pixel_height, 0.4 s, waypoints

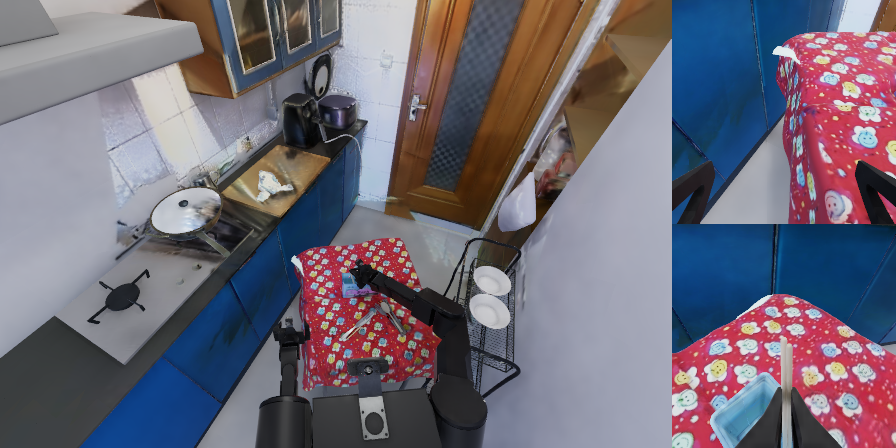R 61 1102 769, -67 40 63, 65 -9 75, 6. L -199 1156 541, -8 39 92, 100 0 9, 99. Camera 1253, -1 71 70, 100 1 0

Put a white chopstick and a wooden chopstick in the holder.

R351275132498499499516 L293323100
